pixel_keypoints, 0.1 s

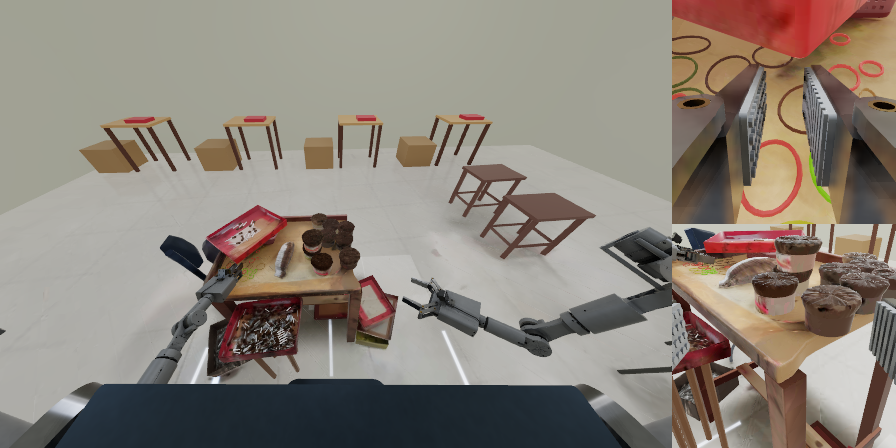R 244 220 640, -81 -27 52, 57 -54 62, 78. L -452 195 865, 4 -37 93, 100 3 -3, 17. Base. Camera 745, 0 -75 -66

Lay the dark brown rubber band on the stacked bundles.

R610622500565615495576579505 L387589506405563505401563504
